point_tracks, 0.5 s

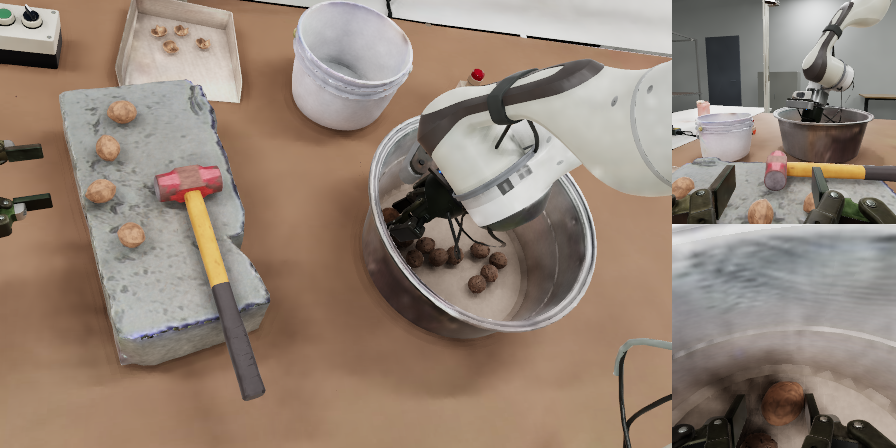R 94 -9 1027, -57 28 77, 43 -70 57, 53. L -341 -55 717, 90 -17 39, 34 84 -41, 66. Camera 847, 25 -50 -83
0: (444.1, 195.3, 0.935)
1: (384.6, 234.1, 1.006)
2: (401.1, 203.6, 1.048)
10: (-80.0, 192.0, 0.671)
11: (46.4, 206.9, 0.700)
12: (35.7, 146.6, 0.735)

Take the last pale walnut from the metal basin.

0: (442.2, 195.2, 0.943)
1: (383.8, 233.9, 1.015)
2: (400.2, 203.7, 1.056)
10: (-79.9, 192.2, 0.671)
11: (46.5, 207.0, 0.700)
12: (35.8, 146.7, 0.735)
